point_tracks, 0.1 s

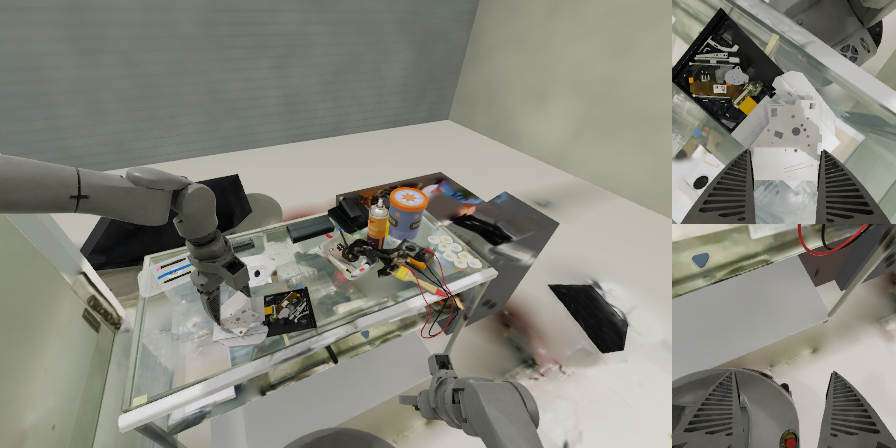R 243 486 749, -1 53 85, 100 1 0, 119. L -270 214 704, 0 78 63, -54 53 -65, 88. Base. Camera 655, 1 -78 -63
0: (438.1, 400.8, 0.648)
1: (398.7, 399.7, 0.749)
2: (449.0, 400.1, 0.749)
10: (219.7, 276.0, 0.629)
11: (214.9, 322.3, 0.669)
12: (247.8, 291.9, 0.740)
base: (0.000, 0.000, 0.000)

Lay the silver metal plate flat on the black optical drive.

0: (438.1, 400.8, 0.648)
1: (398.7, 399.7, 0.749)
2: (449.0, 400.1, 0.750)
10: (224.4, 279.0, 0.635)
11: (219.6, 323.7, 0.676)
12: (250.9, 295.6, 0.743)
